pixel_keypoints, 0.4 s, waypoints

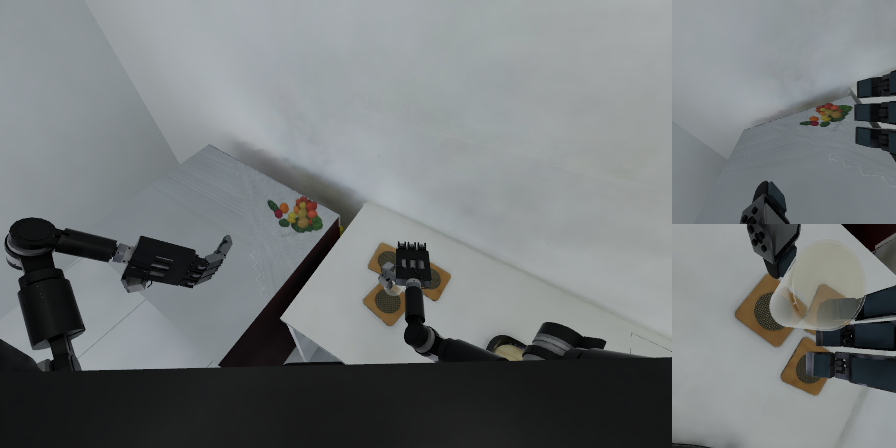R 205 189 1006, -2 74 67, -73 44 -51, 35, tips -110 -56 137, -122 -126 123, -87 -132 128, -52 -136 120. L -438 66 814, -33 -54 78, 94 -21 26, 114, tips -112 41 144, -161 174 130, -136 197 129, -110 216 121. Base. Camera 1128, 0 -59 -81

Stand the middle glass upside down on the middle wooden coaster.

R564554521562582517554593522t500500500i501501501m499499500r500500500 L340578499370527500318543500t500500500i500500500m501499500 B500500500
